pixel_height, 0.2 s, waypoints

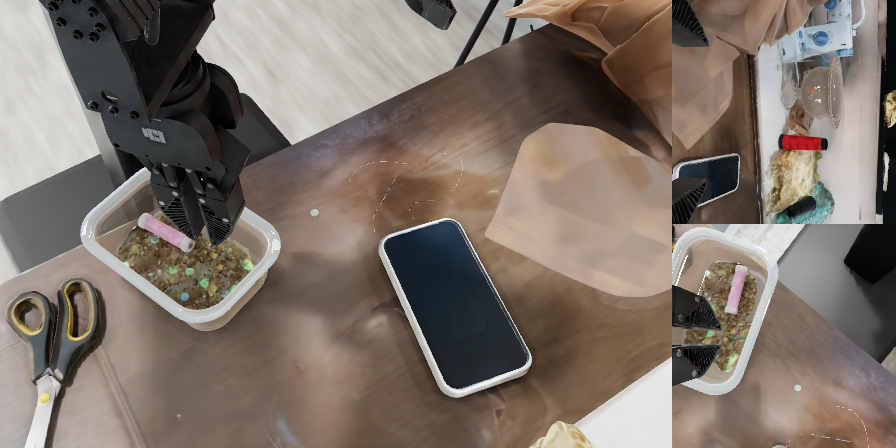R -99 477 336, 2 100 2, 95 -2 -32, 15. L 154 402 495, 37 30 -88, -92 -1 -39, 108. Camera 550, 0 82 58, 100 0 0

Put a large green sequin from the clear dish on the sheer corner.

R185236065499493503501
